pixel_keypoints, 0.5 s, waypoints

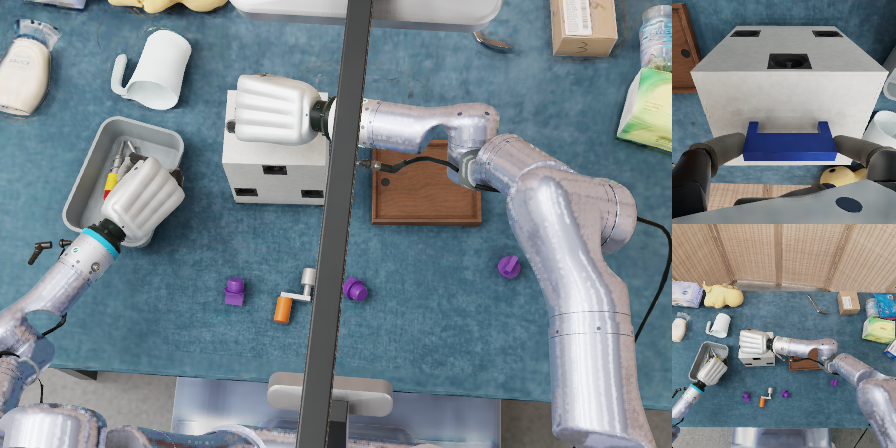R -79 -136 1122, 0 -1 100, -100 -2 0, 69, tips 1 91 125, -10 150 141, -17 88 82, -34 80 76, -54 84 76. L -279 -63 1249, -19 -27 94, 81 -59 0, 22, tips -10 101 118, 7 120 146, 12 80 78, 30 77 73, 48 81 67. Camera 1221, 0 -30 -95

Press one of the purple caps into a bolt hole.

R434333500457351500426349500t500500500i500499500 L309459477325415479298445479t500500500i500500500
